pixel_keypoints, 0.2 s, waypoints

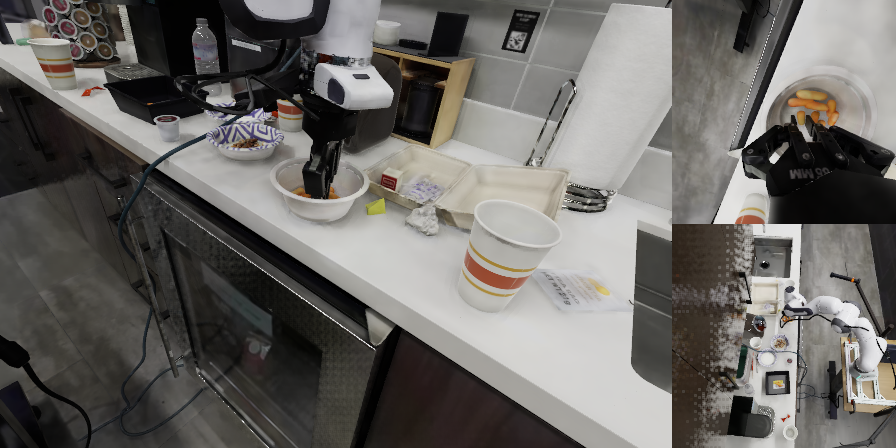R -26 -37 537, -12 81 57, 24 -53 81, 23. Camera 304, 10 -81 -58

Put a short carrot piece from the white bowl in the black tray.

R491364515482480520489462511
